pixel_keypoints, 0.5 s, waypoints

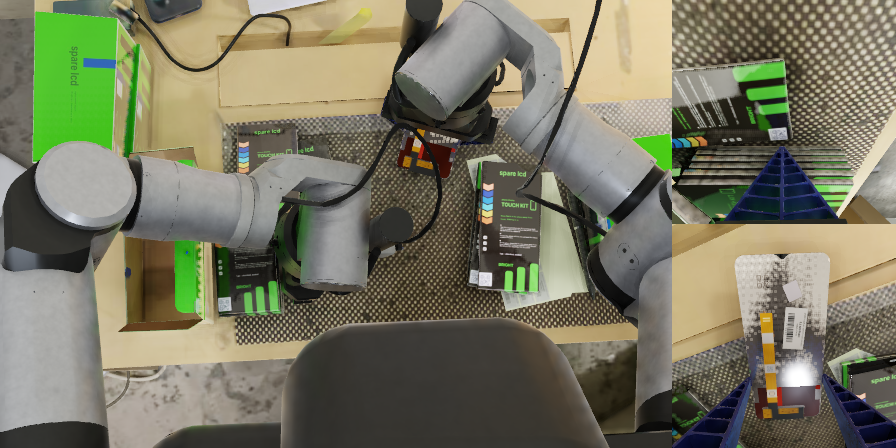R 125 -118 1114, 2 10 99, 97 26 -4, 72. L -63 48 1120, -18 17 97, 11 98 -15, 0. Camera 1135, 0 -15 -99

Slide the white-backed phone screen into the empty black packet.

R606331500568353500625375500 L477538506463568506462546506
